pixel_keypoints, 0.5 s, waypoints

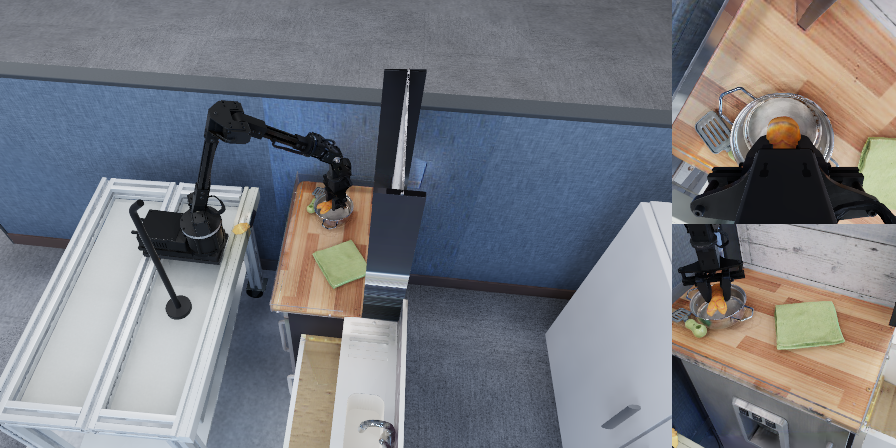R -5 -57 1293, -3 62 78, 50 68 -53, 21. Camera 1028, 0 -62 -78

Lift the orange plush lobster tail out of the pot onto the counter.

R500411492498458489501466497
